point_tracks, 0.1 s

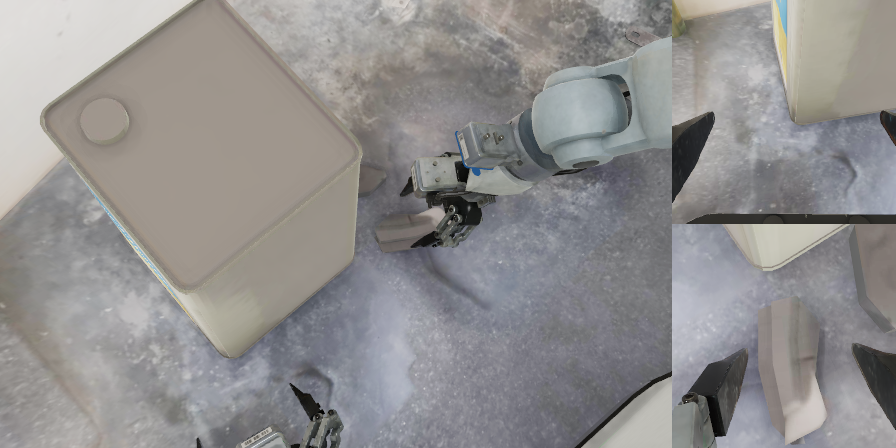R 96 -6 1130, -52 34 78, -17 -94 30, 70. L -90 185 868, -41 -46 79, 86 -49 16, 101. Camera 1102, 0 -32 -95
0: (470.3, 183.7, 1.036)
1: (417.5, 252.5, 1.116)
2: (404.0, 186.7, 1.143)
10: (290.2, 498.0, 0.773)
11: (298.4, 380.0, 0.877)
12: (190.2, 444.2, 0.858)

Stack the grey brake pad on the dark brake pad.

0: (468.9, 188.0, 1.050)
1: (416.5, 252.1, 1.132)
2: (404.7, 194.8, 1.156)
